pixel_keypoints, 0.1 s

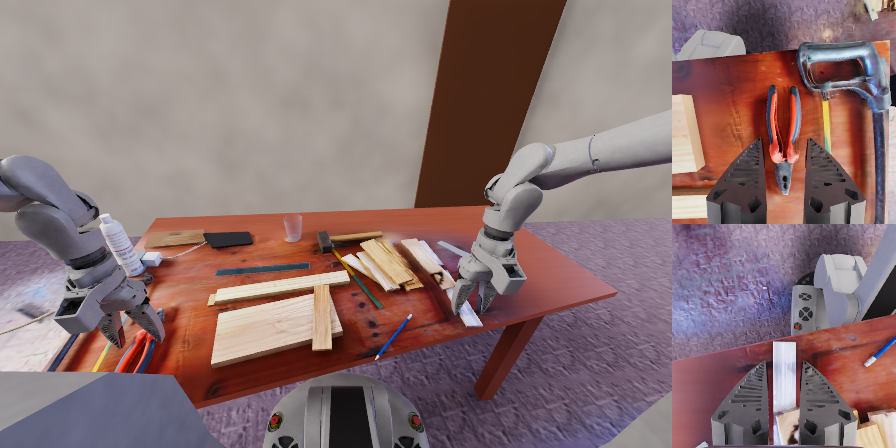R 360 229 671, 0 86 51, -100 2 -4, 60. L -467 275 589, 1 86 51, -99 9 -14, 77. Base. Camera 562, -1 -86 -51

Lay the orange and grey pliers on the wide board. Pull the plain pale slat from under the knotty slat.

R644578501646626501615628501 L284621504283678503330667505 B500500500
